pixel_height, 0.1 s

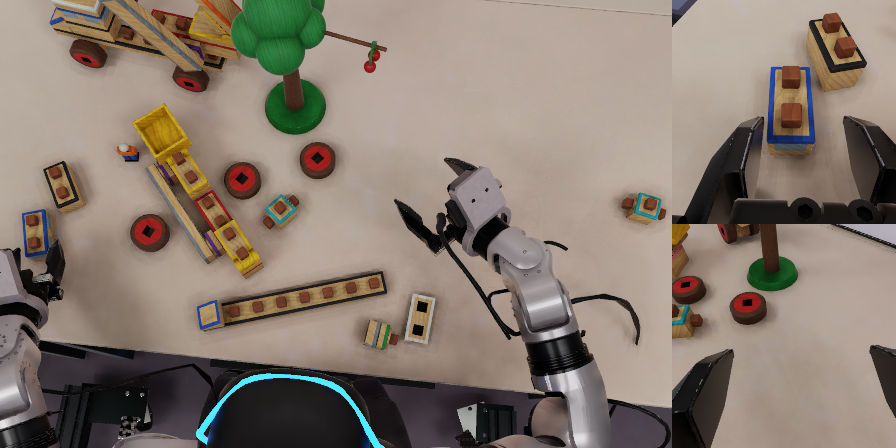R 115 808 277, -59 38 71, 77 0 64, 80. L -400 866 205, -13 49 86, 98 -4 17, 48. Camera 917, 0 96 27, 100 0 0

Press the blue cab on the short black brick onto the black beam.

R426185109500500500501 L033253044499499501501
